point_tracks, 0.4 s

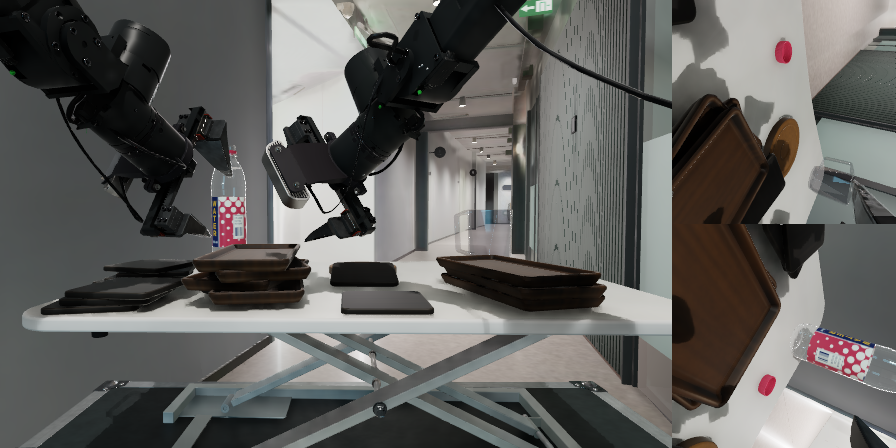R -50 -23 567, -65 52 56, -45 -85 26, 88. L -157 -30 551, 32 46 83, 19 -89 42, 88. Camera 107, 0 -100 -4
0: (359.1, 151.6, 0.499)
1: (316.0, 241.5, 0.553)
2: (281.4, 173.4, 0.581)
10: (152.1, 143.4, 0.452)
11: (227.2, 166.0, 0.574)
12: (201.5, 238.0, 0.529)

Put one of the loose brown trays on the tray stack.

0: (359.0, 148.7, 0.498)
1: (315.1, 238.8, 0.551)
2: (280.5, 170.4, 0.579)
10: (152.3, 142.9, 0.452)
11: (227.3, 165.4, 0.574)
12: (201.7, 237.3, 0.529)
